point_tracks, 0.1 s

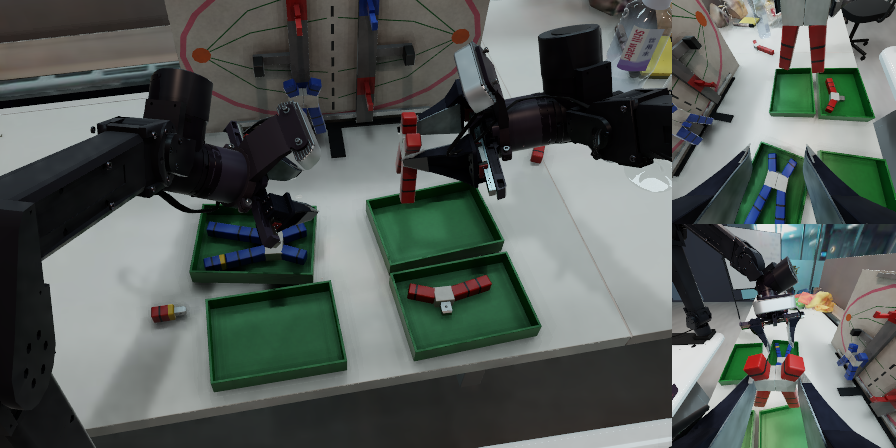R 85 -87 718, -98 17 12, -7 -81 58, 42. L -40 -37 774, 73 13 68, 32 81 -49, 55. Camera 715, 0 -61 -79
0: (523.5, 123.7, 0.704)
1: (417.2, 165.8, 0.700)
2: (409.3, 124.4, 0.736)
10: (216.4, 174.9, 0.692)
11: (311.7, 218.6, 0.755)
12: (293.4, 168.7, 0.792)

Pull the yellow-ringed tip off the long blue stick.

0: (523.8, 123.7, 0.704)
1: (414.8, 151.4, 0.712)
2: (412.2, 138.0, 0.724)
10: (239.6, 161.5, 0.698)
11: (293.7, 236.0, 0.779)
12: (279.2, 187.3, 0.818)
